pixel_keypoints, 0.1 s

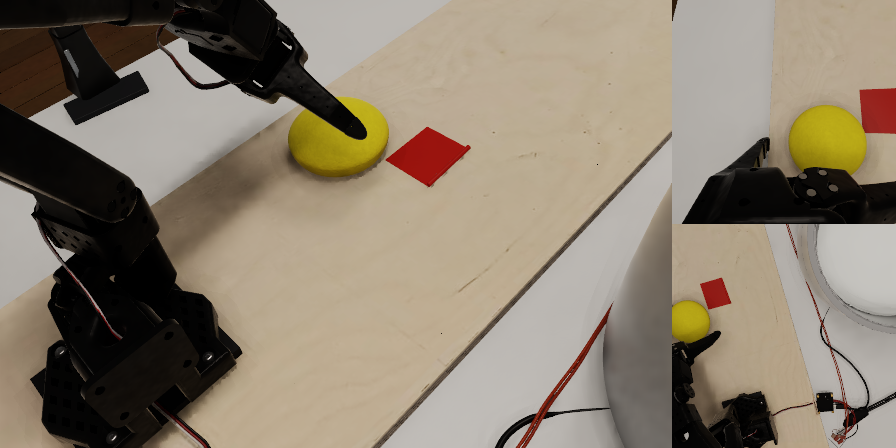R -33 -106 445, 36 11 93, 72 60 -35, 104. Camera 312, -11 -65 -76

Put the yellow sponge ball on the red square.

R371201517404243513515373514
